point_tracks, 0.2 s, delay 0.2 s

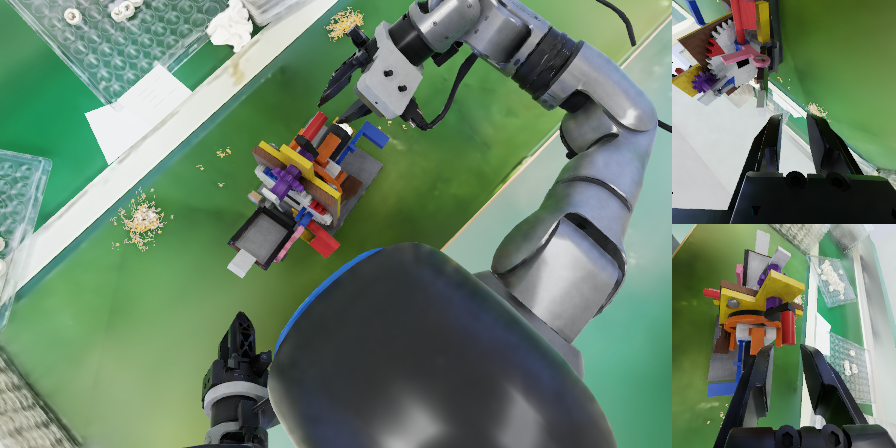R -1 -131 589, -69 49 54, -71 -60 -38, 25. L -115 119 602, -13 -64 75, -47 71 52, 22. Camera 765, 0 -19 -98
0: (416.8, 36.3, 0.525)
1: (348.8, 121.5, 0.598)
2: (320.5, 94.5, 0.581)
10: (235.5, 423.8, 0.511)
11: (230.1, 338.0, 0.613)
12: (243.6, 315.7, 0.591)

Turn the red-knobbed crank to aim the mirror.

0: (404.7, 46.6, 0.530)
1: (338.3, 129.4, 0.603)
2: (310.5, 103.6, 0.586)
10: (235.6, 423.9, 0.511)
11: (230.2, 338.1, 0.613)
12: (243.6, 316.0, 0.591)
